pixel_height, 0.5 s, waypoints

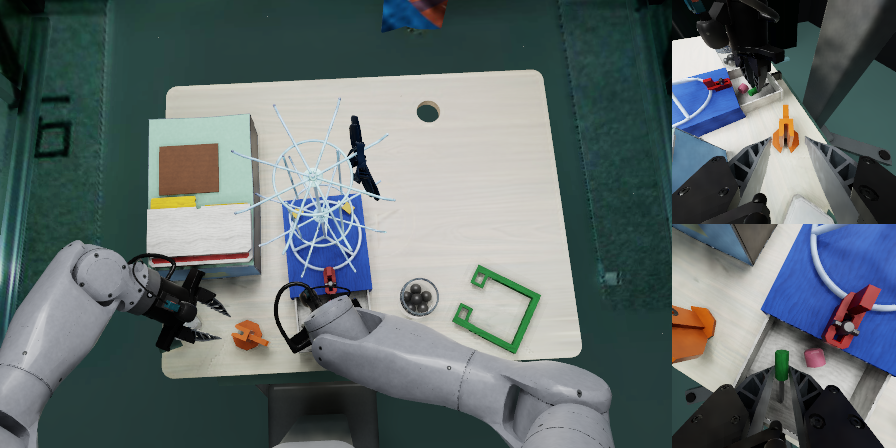R -32 1129 82, -14 98 15, 85 4 53, 15. L -207 1070 73, 66 71 -26, -37 0 -93, 39. Camera 1163, 0 97 23, 100 0 0

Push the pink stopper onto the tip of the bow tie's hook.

R320320035516391482485 L219325093500500500501
